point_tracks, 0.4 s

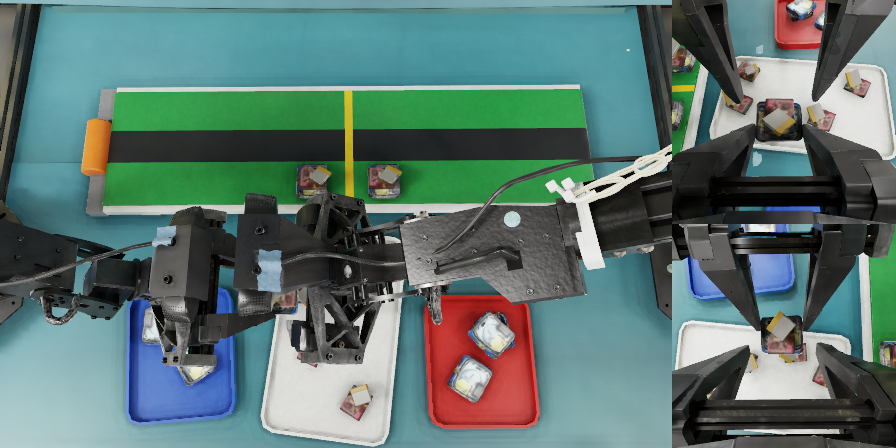R -42 67 577, -53 22 82, 2 -96 27, 56. L -74 74 598, 81 17 56, -1 96 -28, 42. Camera 685, 0 -28 -96
0: (361.4, 272.2, 0.479)
1: (293.5, 327.5, 0.567)
2: (296.6, 253.3, 0.588)
10: (153.5, 280.2, 0.532)
11: (264.4, 322.7, 0.590)
12: (267.2, 265.0, 0.607)

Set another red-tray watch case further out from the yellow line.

0: (442.1, 268.4, 0.475)
1: (366.9, 344.5, 0.552)
2: (349.1, 269.0, 0.575)
10: (153.4, 271.3, 0.528)
11: (262.9, 287.6, 0.601)
12: (262.6, 269.0, 0.605)
